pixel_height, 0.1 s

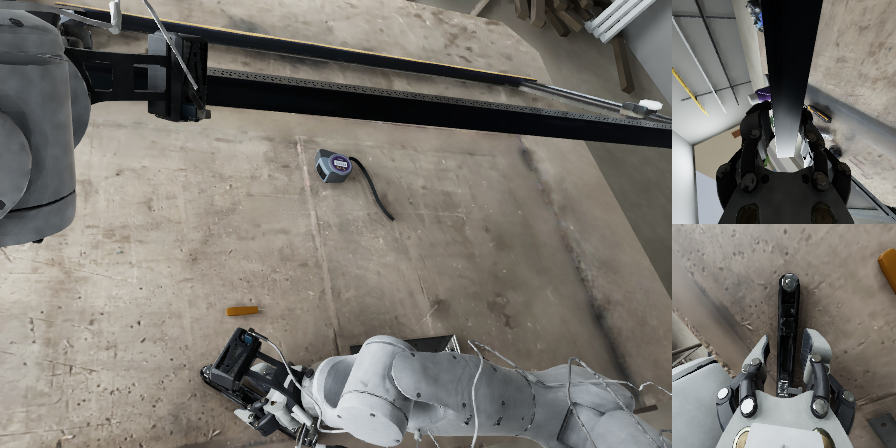R 120 715 154, -47 88 10, 40 11 91, 44. L -144 357 352, -15 60 79, 14 80 -58, 33. Camera 731, 28 79 54, 94 -33 0

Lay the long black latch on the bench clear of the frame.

R250397018500500500502 L058069374500500500467
